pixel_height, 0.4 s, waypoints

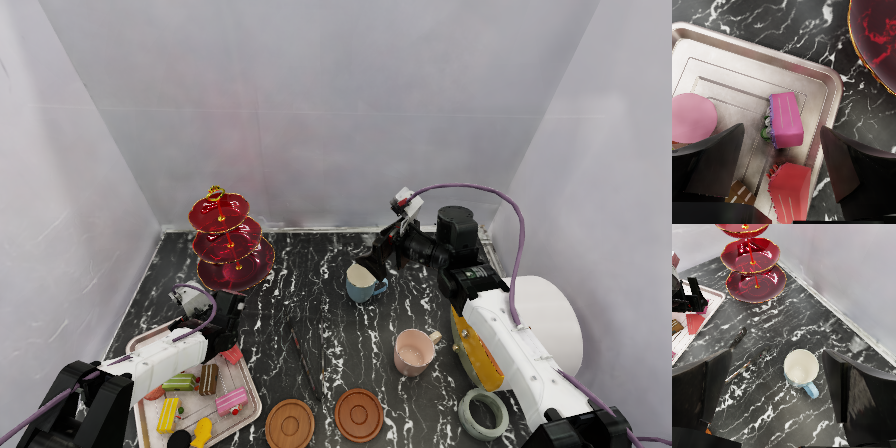R 80 543 476, -77 21 60, 61 0 79, 94. L -338 799 412, -62 56 56, 66 -2 75, 77. Camera 857, 0 71 70, 100 0 0

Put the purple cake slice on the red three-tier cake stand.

R374244310499500499501 L208333034498501499458
